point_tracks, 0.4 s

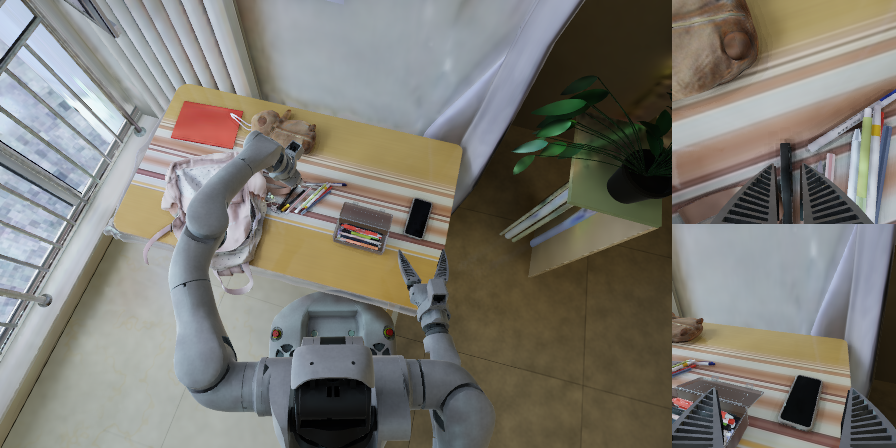R 255 89 1115, -1 -75 66, 100 -1 0, 119. L -146 -154 1366, 12 12 98, 84 51 -17, 22. Camera 1277, 1 -33 -94
0: (428.1, 288.3, 1.036)
1: (398.1, 253.8, 1.115)
2: (444.3, 253.5, 1.115)
10: (287.8, 173.6, 1.248)
11: (300.8, 184.7, 1.363)
12: (291.3, 179.1, 1.370)

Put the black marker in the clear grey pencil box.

10: (288.2, 174.6, 1.257)
11: (301.2, 185.3, 1.372)
12: (291.4, 179.6, 1.379)
